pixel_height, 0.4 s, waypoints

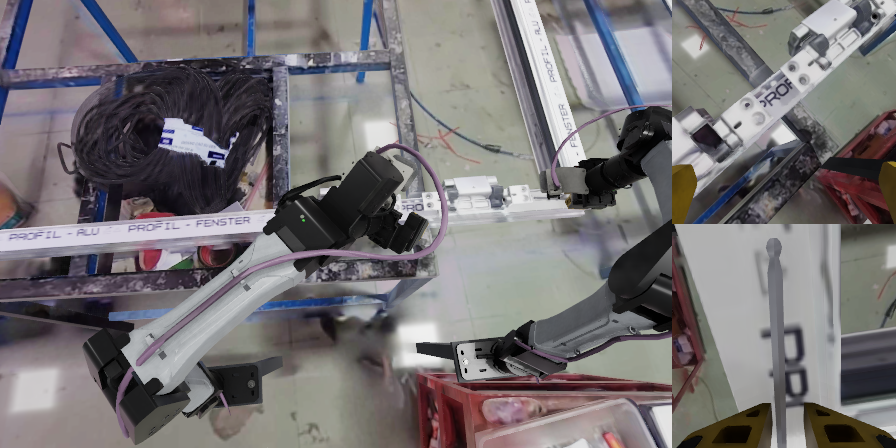R 506 721 296, 0 100 7, 4 -7 100, 15. L 88 575 213, 53 75 39, 76 -22 -61, 93. Camera 811, -1 95 31, 100 1 0

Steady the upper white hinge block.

R580193123498502501512 L391209236500500500501
